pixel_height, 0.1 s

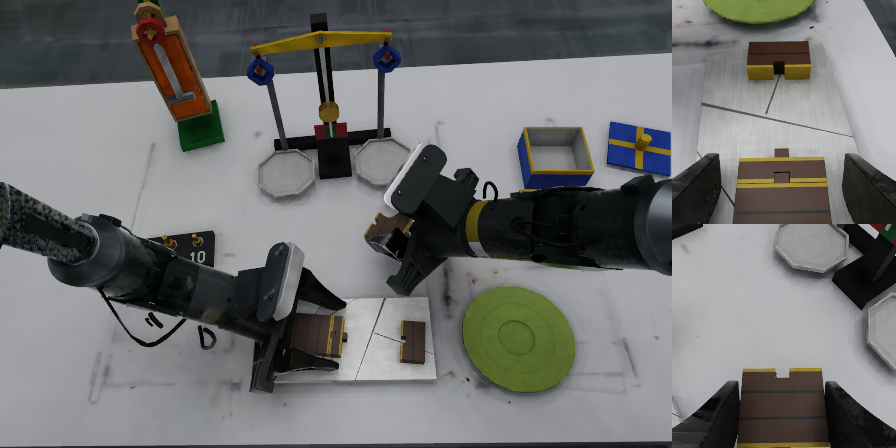R 34 491 293, -59 68 44, 55 -5 83, 46. L -44 540 182, 80 59 -10, -13 0 -99, 67. Camera 569, -6 85 52, 100 7 0

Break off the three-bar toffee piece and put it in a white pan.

R390195079502515504490 L330333029500500500501
